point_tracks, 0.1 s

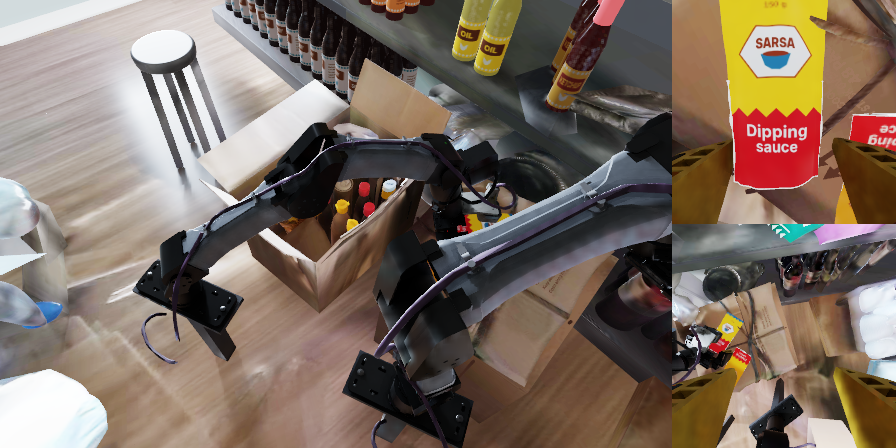R 380 36 516, 42 31 85, 49 71 -50, 93. L 259 12 908, 33 55 77, -3 82 -57, 92. Camera 1094, 0 -58 -82
0: (662.5, 222.9, 0.414)
1: (601.2, 220.8, 0.545)
2: (678.9, 287.9, 0.488)
10: (446.8, 196.7, 0.815)
11: (456.7, 251.0, 0.876)
12: (449.9, 209.0, 0.940)

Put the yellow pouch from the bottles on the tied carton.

0: (662.6, 222.7, 0.414)
1: (601.1, 220.7, 0.545)
2: (678.9, 287.8, 0.488)
10: (446.8, 194.4, 0.805)
11: (455.3, 250.2, 0.865)
12: (448.6, 207.7, 0.931)
